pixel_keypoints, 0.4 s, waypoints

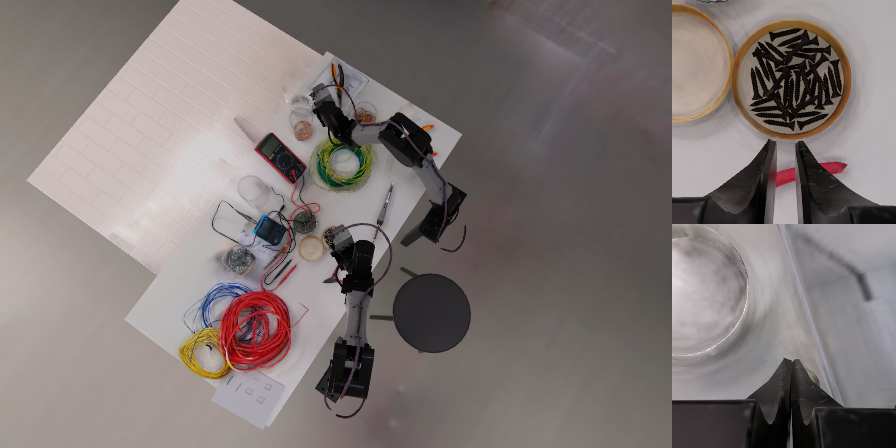R -51 -426 1431, -41 -72 56, 85 -53 -5, 0. L 14 82 1291, -39 -51 77, 86 -50 11, 11. Camera 1351, 0 -18 -98

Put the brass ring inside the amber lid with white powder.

R501357488484333492489328493 L520569500507534500501539500
